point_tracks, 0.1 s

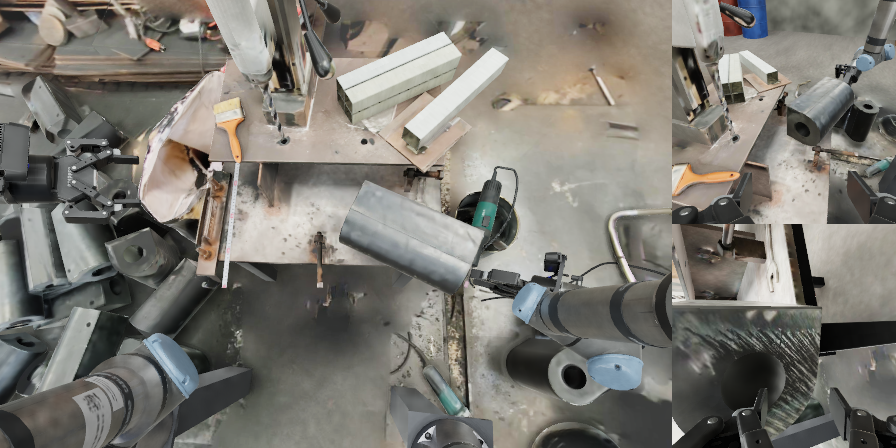R 340 129 829, -82 -18 54, 43 42 80, 56. L -343 -74 597, 87 -4 50, 21 93 -30, 82. Camera 893, -5 -31 -95
0: (532.2, 291.3, 0.764)
1: (474.4, 272.3, 0.799)
2: (477.7, 281.8, 0.859)
10: (51.2, 179.4, 0.537)
11: (140.5, 208.2, 0.581)
12: (138.2, 155.9, 0.612)

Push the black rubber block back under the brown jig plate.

0: (530.9, 291.2, 0.765)
1: (473.2, 272.2, 0.800)
2: (476.7, 281.8, 0.861)
10: (50.4, 179.8, 0.537)
11: (139.9, 208.3, 0.581)
12: (137.5, 156.1, 0.612)
